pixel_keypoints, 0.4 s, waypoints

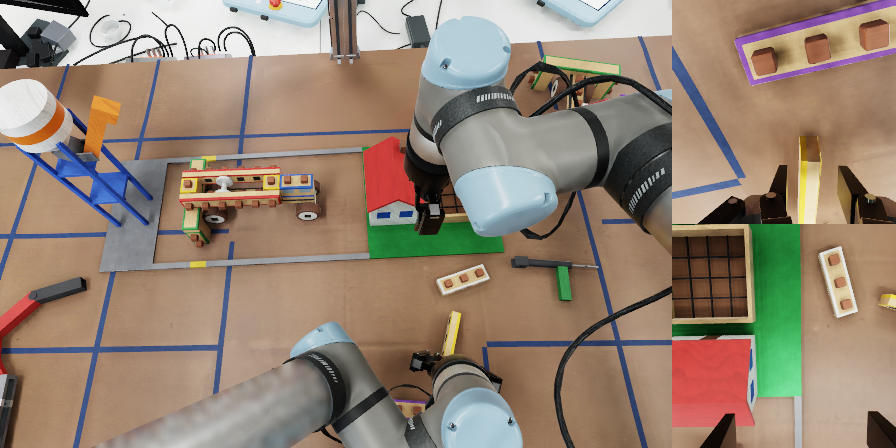R 130 -31 686, 2 40 91, 3 91 -40, 83. L 192 234 737, 15 8 99, -96 -24 16, 36. Camera 828, -5 -41 -91

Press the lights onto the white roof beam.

R595411500578427501585517499 L618725547
